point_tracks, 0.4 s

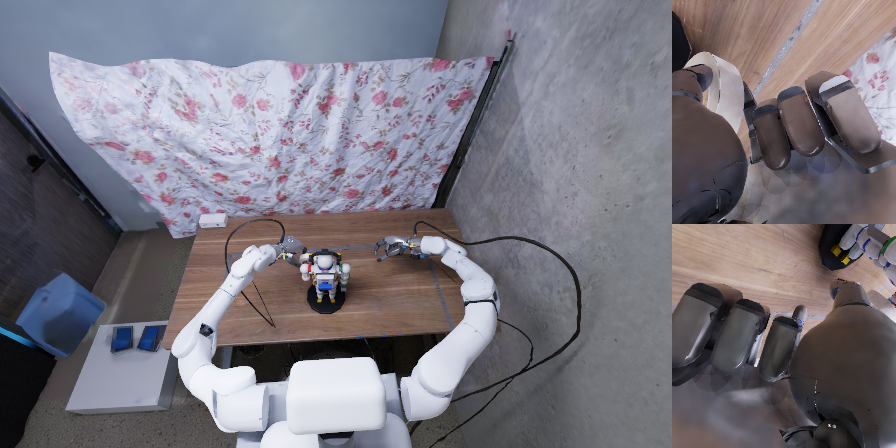R 189 149 1320, -64 71 30, 12 48 -87, 33, tips -46 -134 237, -46 -177 241, -20 -140 138, -1 -142 133, 16 -149 128. L -159 169 1320, -2 64 77, 18 -75 63, 22, tips -83 146 212, -83 182 217, -43 152 124, -25 150 119, -8 162 111. Camera 1284, 1 -65 -76
0: (396.4, 238.5, 1.284)
1: (376.4, 253.7, 1.343)
2: (379.3, 260.5, 1.297)
3: (-0.046, -0.134, 0.237)
4: (-0.046, -0.177, 0.241)
5: (-0.020, -0.140, 0.138)
6: (-0.001, -0.142, 0.133)
7: (0.016, -0.149, 0.128)
10: (298.7, 245.9, 1.228)
11: (302.0, 257.6, 1.333)
12: (299.6, 265.4, 1.307)
13: (-0.083, 0.146, 0.212)
14: (-0.083, 0.182, 0.217)
15: (-0.043, 0.152, 0.124)
16: (-0.025, 0.150, 0.119)
17: (-0.008, 0.162, 0.111)

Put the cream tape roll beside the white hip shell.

0: (396.4, 238.5, 1.284)
1: (376.3, 253.5, 1.344)
2: (379.4, 260.6, 1.295)
4: (-0.045, -0.176, 0.240)
10: (299.1, 246.9, 1.231)
11: (301.8, 260.5, 1.329)
12: (300.6, 264.2, 1.316)
14: (-0.083, 0.183, 0.217)
